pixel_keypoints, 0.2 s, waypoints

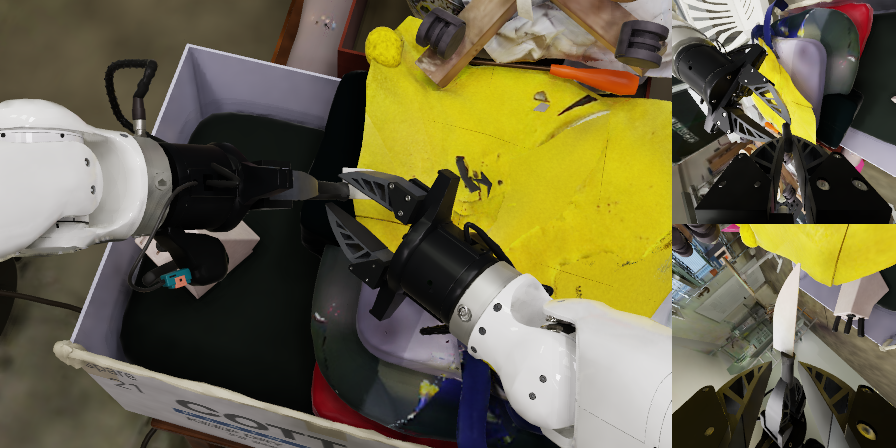R 4 -25 829, -70 -55 45, -37 83 42, 31. L -27 -32 822, 73 -1 69, -69 7 72, 14. Camera 1258, 0 -41 -91

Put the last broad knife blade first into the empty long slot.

R626597489536441489512520491 L359444500463449494478446506
